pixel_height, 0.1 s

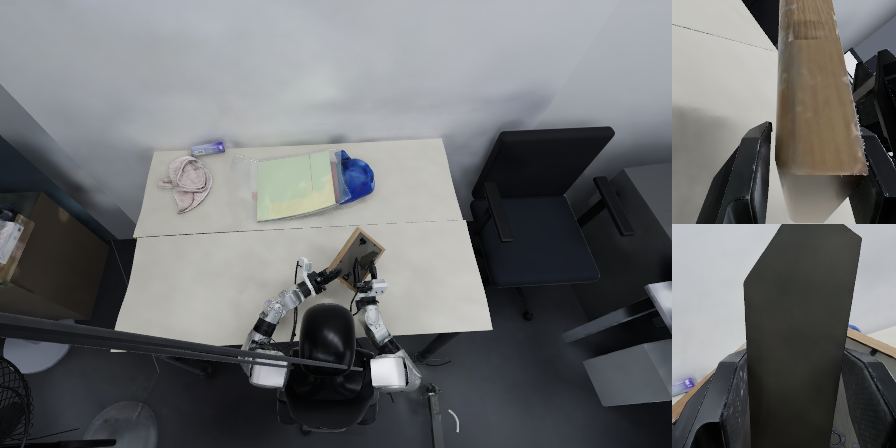R 84 1032 449, -8 -32 94, 92 35 20, 39. L 3 1067 435, 83 4 55, 39 -76 -53, 28. Camera 1192, 0 87 49, 100 0 0

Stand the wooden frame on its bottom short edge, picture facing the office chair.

R363261160500499500519 L336270126500499500472
